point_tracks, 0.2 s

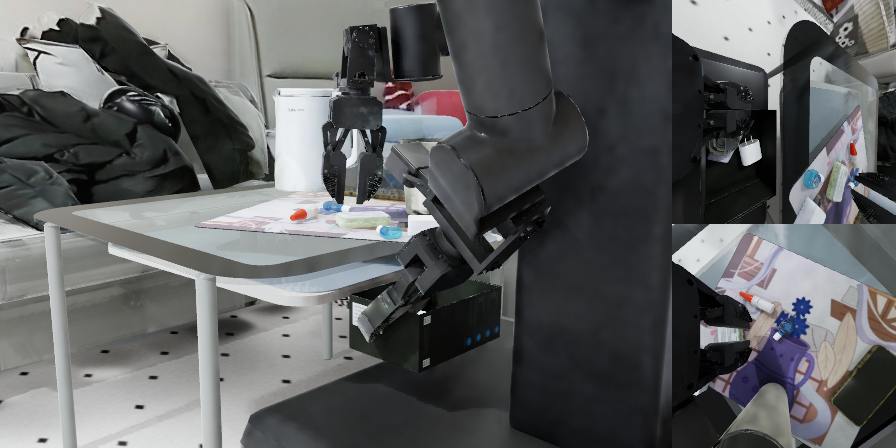R 23 -46 1099, -5 97 22, 99 3 12, 22. L 53 125 823, -46 64 61, 72 -13 68, 2. Camera 198, 0 -98 -18
0: (354.6, 122.5, 1.073)
1: (337.7, 195.8, 1.097)
2: (362.9, 196.6, 1.102)
10: (432.8, 267.5, 0.750)
11: (384.7, 324.0, 0.831)
12: (372.7, 328.2, 0.816)

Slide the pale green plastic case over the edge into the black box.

0: (350.5, 135.6, 1.079)
1: (337.9, 209.2, 1.102)
2: (362.4, 208.6, 1.106)
10: (432.8, 267.5, 0.750)
11: (384.2, 324.1, 0.830)
12: (373.2, 328.0, 0.817)
